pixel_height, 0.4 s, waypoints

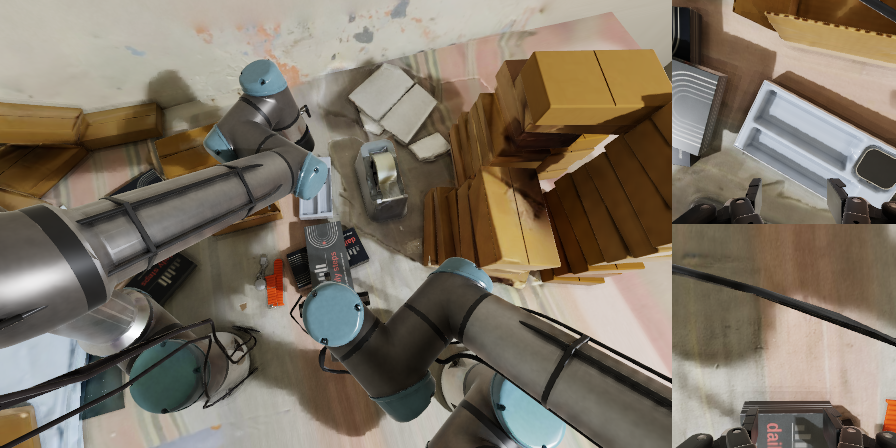R -22 667 77, -2 99 15, -98 0 -17, 56. L -74 665 412, 23 97 -5, -49 16 86, 56. Camera 761, -3 93 37, 100 3 0

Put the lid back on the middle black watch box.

R335303093500500500501 L319193079471432519501
